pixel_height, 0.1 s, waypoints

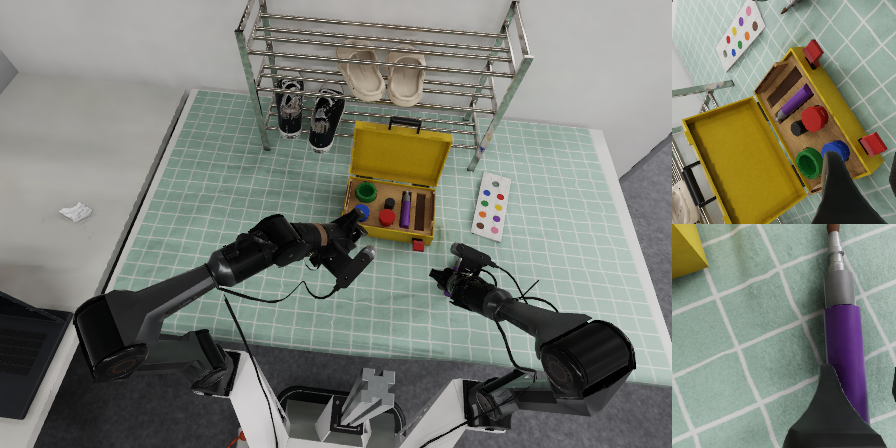R 323 881 344, 23 88 41, 88 -1 -47, 35. L 57 664 353, 59 70 41, -58 72 -39, 32. Camera 910, 2 87 50, 100 -3 0

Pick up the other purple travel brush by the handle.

R453283014500497501501 L356238245499500499501
